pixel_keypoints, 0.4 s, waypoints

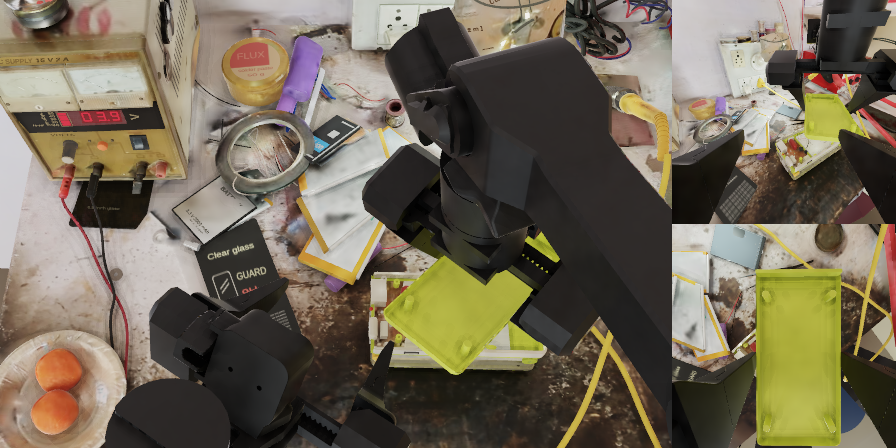R 115 44 590, 14 41 90, 73 57 -38, 73. L -5 71 526, 52 -55 65, 84 47 -27, 86. Camera 683, 0 -48 -88

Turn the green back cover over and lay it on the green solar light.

R647486500600533498686631502 L443873553616789511508646525
